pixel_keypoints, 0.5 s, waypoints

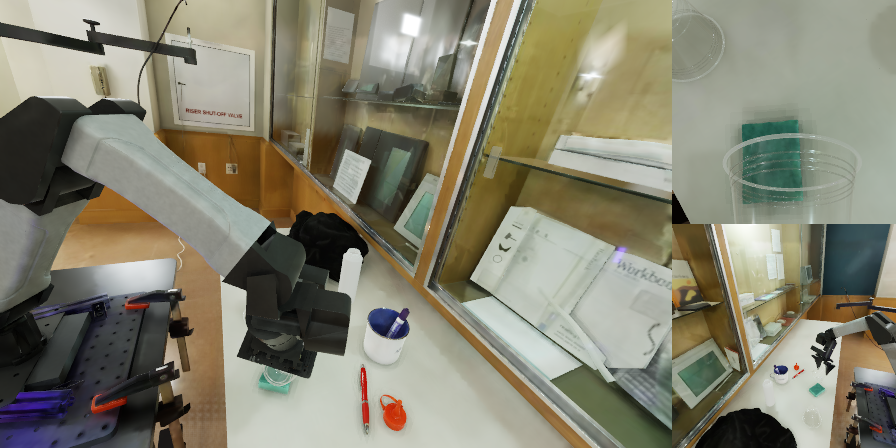R -94 241 453, -3 52 85, 97 23 -11, 64. Camera 527, 13 -90 -41

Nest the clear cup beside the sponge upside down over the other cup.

R443554710419631559462627615
